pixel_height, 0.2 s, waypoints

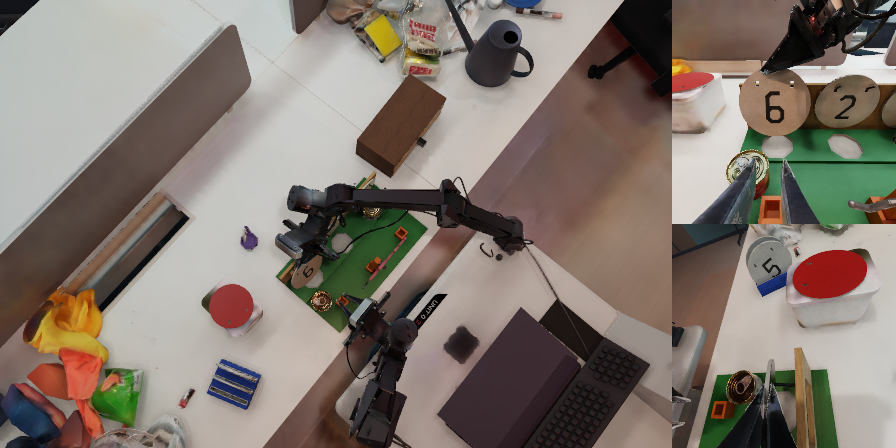R -89 1357 230, -37 58 -73, -74 29 60, 4. L 21 1398 147, -75 17 64, 65 0 76, 19. Camera 1498, 0 97 24, 100 0 0

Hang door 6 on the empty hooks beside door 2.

R300264139502501500496 L344300101500500500501
